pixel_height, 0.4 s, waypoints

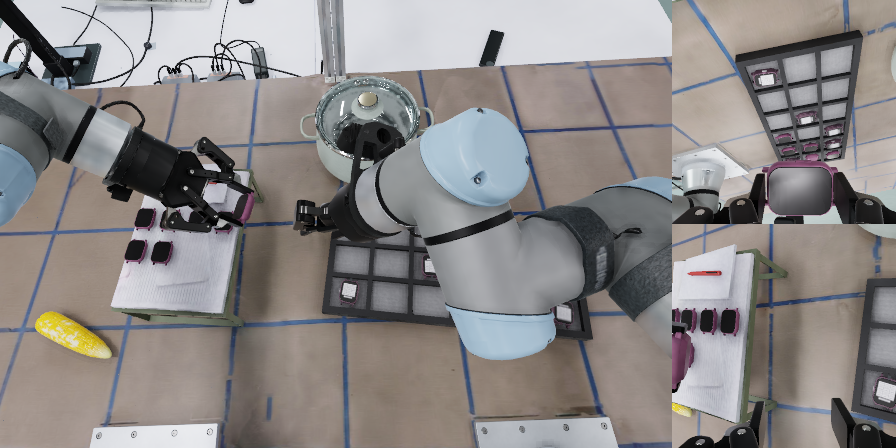R -49 505 218, -48 86 18, 88 48 5, 49. L -172 495 254, 69 72 -10, 25 -11 96, 51. Camera 813, -5 91 41, 100 5 0

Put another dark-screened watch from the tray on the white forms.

R331234300490500474501 L237205319501491530469
